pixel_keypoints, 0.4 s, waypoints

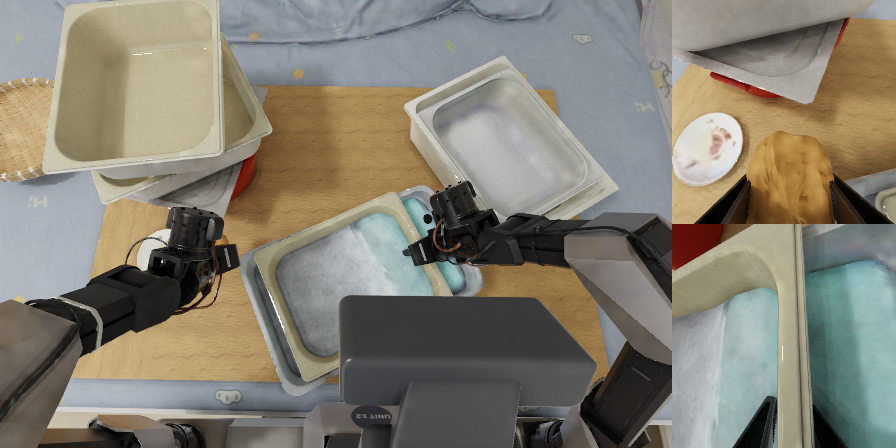R 157 55 693, -43 19 88, 84 -27 47, 16. L -232 52 632, -10 -15 98, 98 -18 7, 45. Camera 763, 0 -29 -96

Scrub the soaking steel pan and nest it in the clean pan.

R618528500572541505578538494 L418562489454546484430534498
